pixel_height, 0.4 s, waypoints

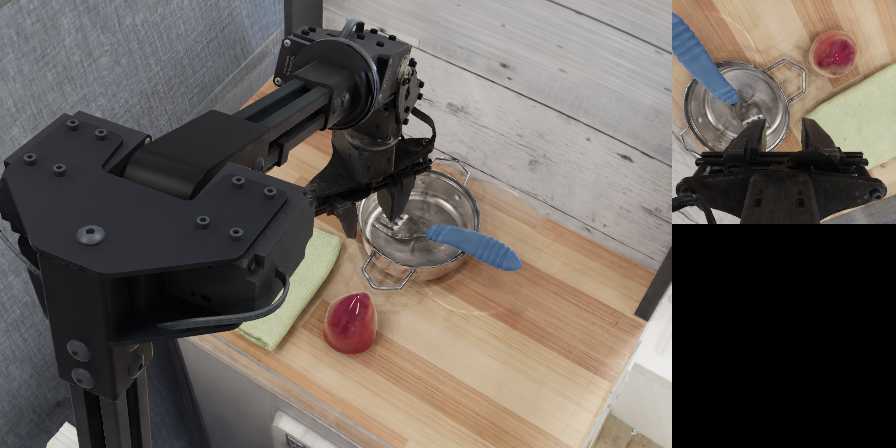R 24 556 397, 1 100 1, -90 2 -44, 29. Camera 612, 0 82 57, 100 0 0

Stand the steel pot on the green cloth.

R359236027499500500499
